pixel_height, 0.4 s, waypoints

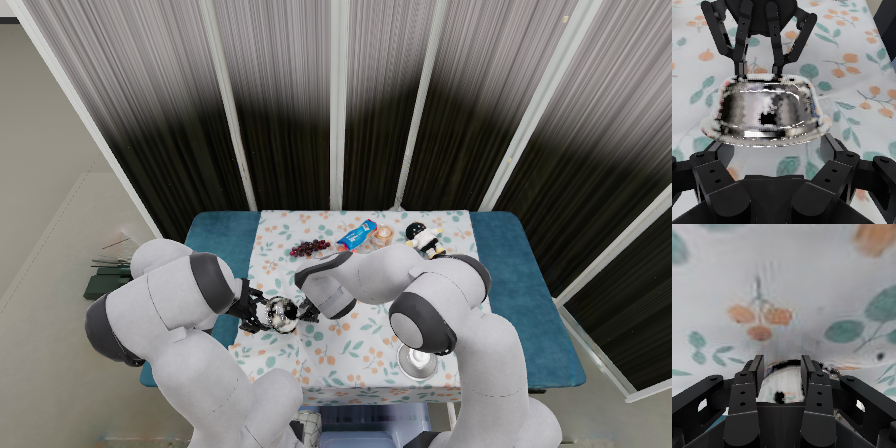R -105 1122 506, -57 82 0, 1 1 -100, 34. L -216 1084 473, 71 70 0, 6 -6 -100, 77. Camera 1150, 0 78 62, 100 -1 0

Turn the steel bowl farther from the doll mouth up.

R305311039498500500501 L272316082467469491508
